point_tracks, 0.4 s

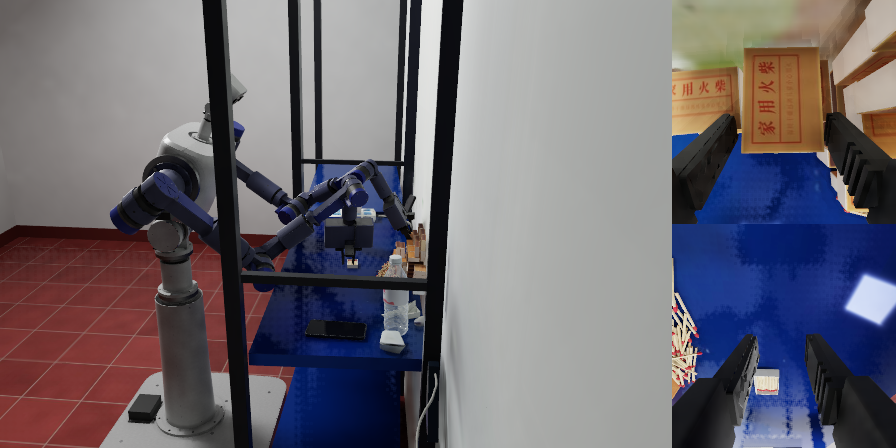R 38 115 1887, -1 82 57, -100 1 -4, 25. L 256 42 2072, 49 83 25, -10 34 -94, 47. Camera 836, 0 -94 -34
0: (348.9, 229.2, 1.818)
1: (355.1, 259.8, 1.888)
2: (341.0, 260.0, 1.886)
10: (392.8, 207.2, 2.042)
11: (409.1, 239.4, 2.041)
12: (408.8, 232.6, 2.103)

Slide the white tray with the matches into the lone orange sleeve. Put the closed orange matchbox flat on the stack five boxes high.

0: (348.9, 229.2, 1.818)
1: (355.0, 259.8, 1.888)
2: (341.1, 260.0, 1.886)
10: (390.9, 205.0, 2.040)
11: (407.1, 237.2, 2.040)
12: (406.9, 230.6, 2.101)
